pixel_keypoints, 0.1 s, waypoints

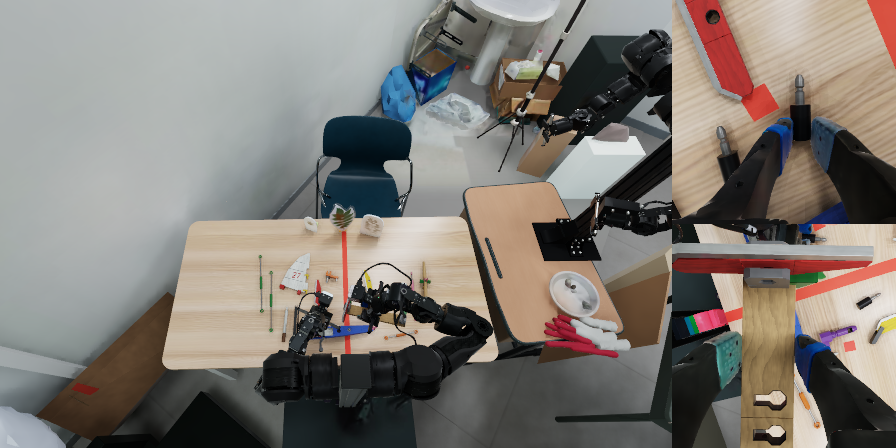R 79 276 1109, -46 41 78, 29 -77 57, 32. L -45 336 1322, 20 4 98, 91 36 -20, 12. Camera 1329, 1 -50 -87

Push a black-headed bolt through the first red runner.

R546617500524635508526627492 L480643491490634493485631491
